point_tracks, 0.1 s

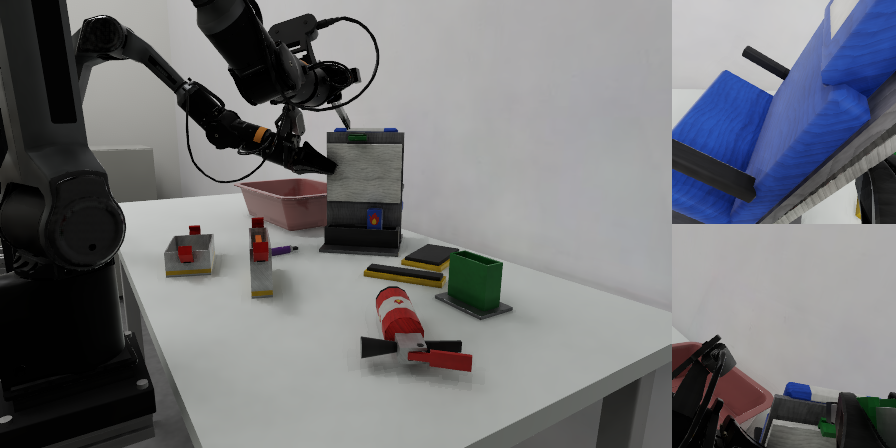R -12 -223 743, 31 -20 93, 93 -14 -34, 20. L -15 -110 855, 93 35 -12, -2 -27 -96, 0. Camera 243, 0 -97 -22
0: (301.0, 83.2, 0.632)
1: (317.6, 93.0, 0.750)
2: (339.7, 87.2, 0.737)
10: (271.2, 146.1, 0.869)
11: (328.2, 164.5, 0.845)
12: (328.6, 168.6, 0.865)

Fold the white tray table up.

0: (301.0, 83.1, 0.632)
1: (323.0, 91.6, 0.747)
2: (334.1, 88.7, 0.740)
10: (270.9, 142.6, 0.867)
11: (328.2, 160.4, 0.844)
12: (328.6, 164.6, 0.863)
